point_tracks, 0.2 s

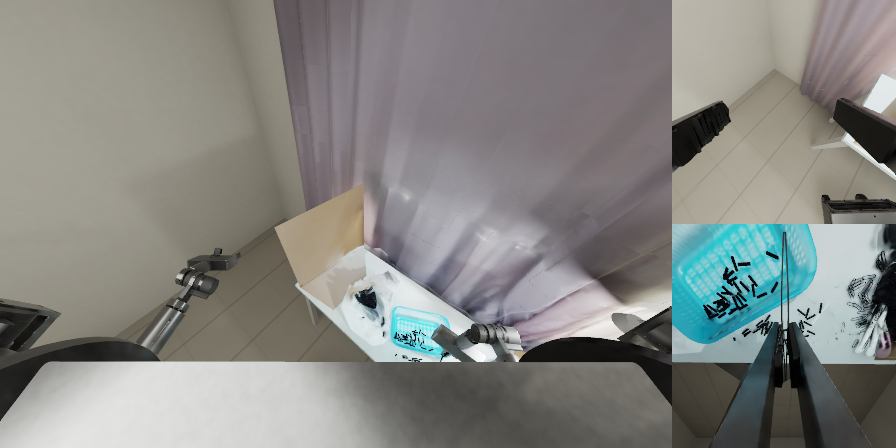R 463 551 917, 1 67 75, 75 49 -44, 5. L -521 151 1039, 1 -11 99, 100 0 -1, 96. Base. Camera 1237, -1 -66 -75
0: (456.0, 346.5, 0.828)
1: (441.7, 351.2, 0.923)
2: (447.4, 355.5, 0.912)
10: (213.7, 262.4, 0.920)
11: (240.0, 255.3, 1.038)
12: (216.1, 255.3, 1.039)
base: (0.000, 0.000, 0.000)

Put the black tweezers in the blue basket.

0: (454.1, 335.1, 0.835)
1: (440.7, 341.2, 0.929)
2: (445.2, 344.6, 0.921)
10: (213.8, 262.4, 0.920)
11: (240.0, 255.3, 1.038)
12: (216.1, 255.3, 1.040)
